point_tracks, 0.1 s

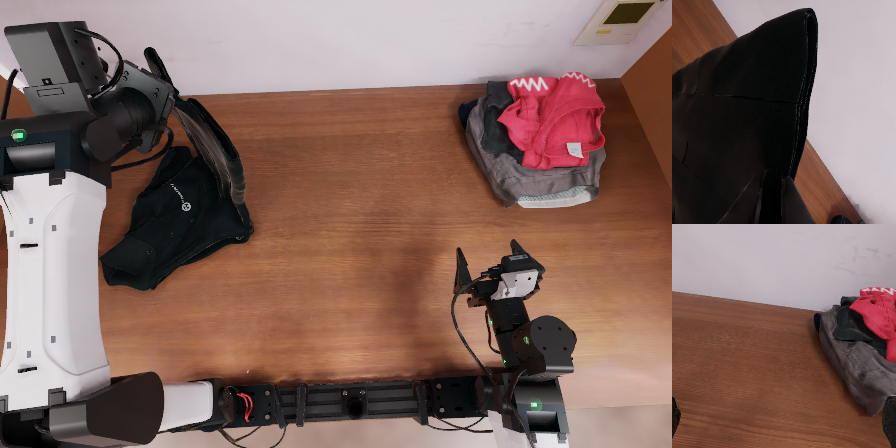R 266 47 642, -10 -88 47, 99 -15 -7, 91. L -256 -188 540, 3 -49 87, 51 -74 -44, 9. Camera 797, 0 -35 -94
0: (509.0, 318.4, 0.586)
1: (455.0, 255.3, 0.646)
2: (518.8, 245.9, 0.638)
10: (119.2, 116.6, 0.435)
11: (166.4, 88.8, 0.533)
12: (160.6, 106.1, 0.546)

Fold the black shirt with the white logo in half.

0: (509.0, 318.5, 0.586)
1: (455.0, 255.3, 0.646)
2: (518.8, 245.9, 0.638)
10: (98.9, 117.1, 0.417)
11: (148.7, 86.7, 0.514)
12: (144.9, 99.2, 0.523)
